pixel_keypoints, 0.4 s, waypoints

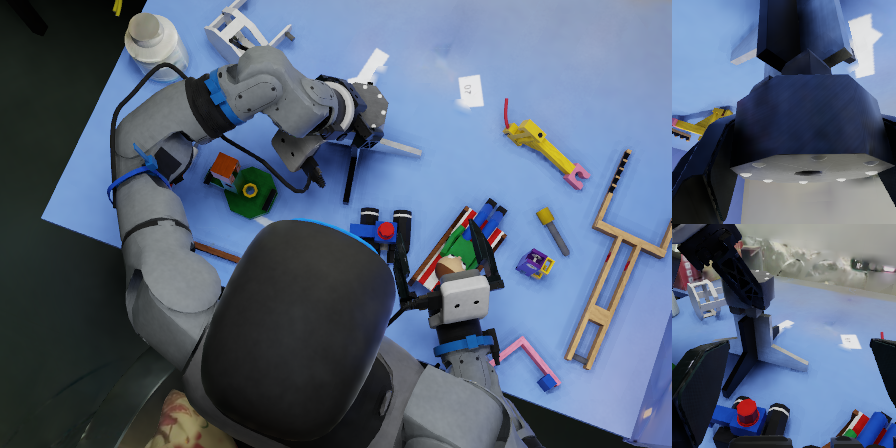R 116 13 879, -18 -94 27, 98 -18 4, 81. L 31 -136 943, 41 -8 91, -55 -81 18, 64. Camera 1008, 0 -22 -98

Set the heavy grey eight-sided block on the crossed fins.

R625670501558529502646506502 L483330506516318501535358508
